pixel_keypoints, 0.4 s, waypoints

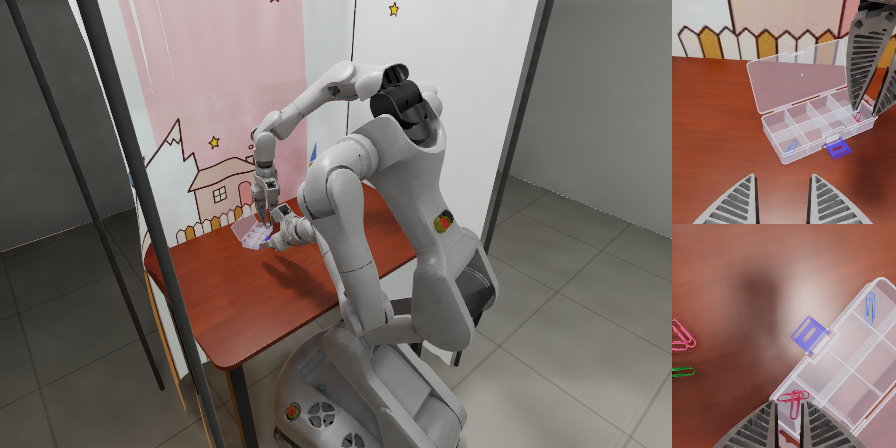R -258 -6 1573, -5 83 56, -92 18 -35, 16. L -234 65 1420, -57 20 80, 70 -40 59, 37. Base. Camera 923, 0 -83 -56

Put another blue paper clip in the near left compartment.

R462455504469494505458498503 L448519500440522502424535498 B500500500
